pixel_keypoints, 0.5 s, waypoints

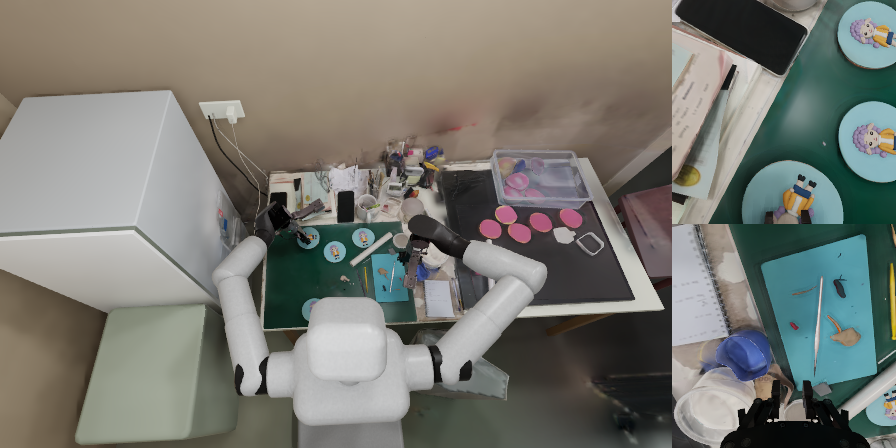R 275 150 1317, 1 47 88, -97 -19 12, 21. L -132 53 1477, 31 29 91, 53 74 -42, 27. Camera 1364, -2 -48 -88

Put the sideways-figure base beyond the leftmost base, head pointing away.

R577539500575559500568557499 L448535469462558465463546463
